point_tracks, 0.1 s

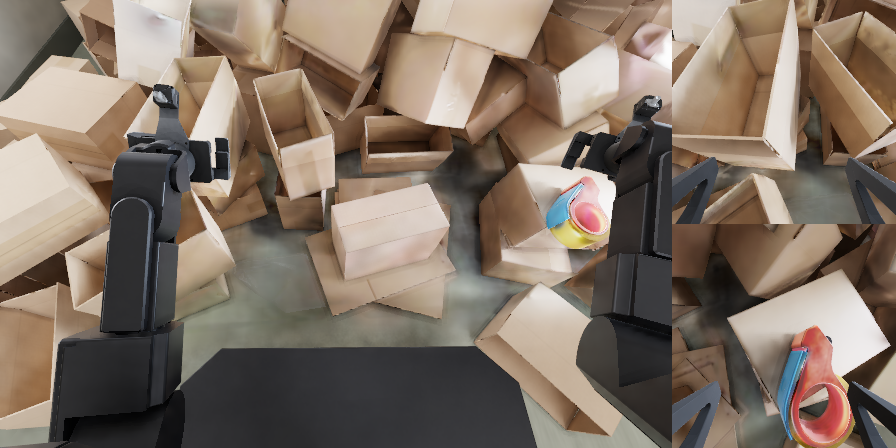R 514 -112 595, 27 0 96, 90 37 -25, 99. L -254 -134 536, -10 -43 90, 99 3 13, 99. Base. Camera 841, 0 -51 -86
0: (636.1, 154.0, 0.480)
1: (561.6, 158.4, 0.610)
2: (628.1, 177.5, 0.580)
10: (167.4, 166.2, 0.429)
11: (228.8, 151.2, 0.544)
12: (159.1, 147.0, 0.529)
base: (0.000, 0.000, 0.000)

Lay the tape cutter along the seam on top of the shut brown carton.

0: (644.8, 156.0, 0.493)
1: (570.1, 162.0, 0.624)
2: (634.6, 183.9, 0.593)
10: (167.5, 166.3, 0.429)
11: (228.8, 151.2, 0.544)
12: (159.1, 146.9, 0.529)
